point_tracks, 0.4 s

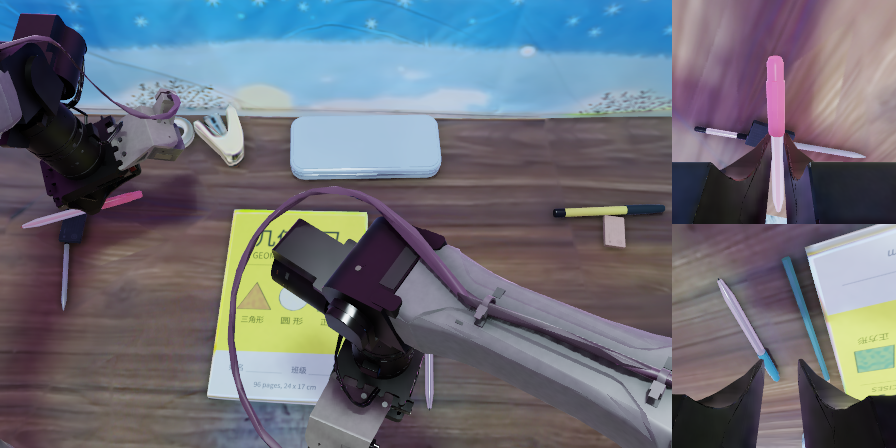R 62 140 650, 5 55 83, -92 -31 25, 25. L -303 -27 747, 16 37 92, 38 83 -40, 8. Camera 725, 0 -42 -91
0: (397.0, 303.7, 0.550)
1: (412.4, 359.3, 0.644)
2: (373.8, 344.6, 0.656)
10: (35.4, 157.6, 0.637)
11: (97.3, 211.8, 0.742)
12: (92.4, 193.4, 0.753)

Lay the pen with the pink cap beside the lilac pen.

0: (439.3, 282.0, 0.549)
1: (432.4, 348.7, 0.640)
2: (401.5, 320.3, 0.656)
10: (60.5, 155.2, 0.605)
11: (123.8, 203.0, 0.714)
12: (118.0, 189.9, 0.721)
